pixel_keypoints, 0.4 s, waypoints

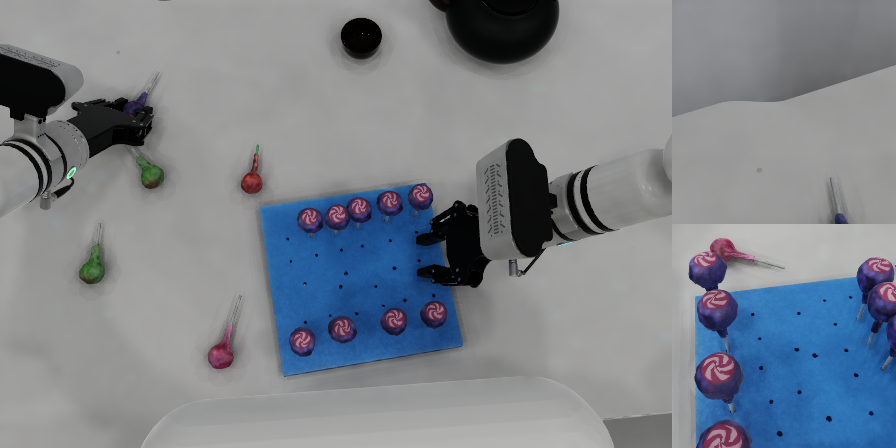R 102 35 781, -59 25 77, 1 -95 32, 31. L -243 -135 848, 24 -40 89, 94 32 -12, 27. Camera 774, 0 -33 -94

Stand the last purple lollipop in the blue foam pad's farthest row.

R678510502595580503593520502 L244373500312337501287324499
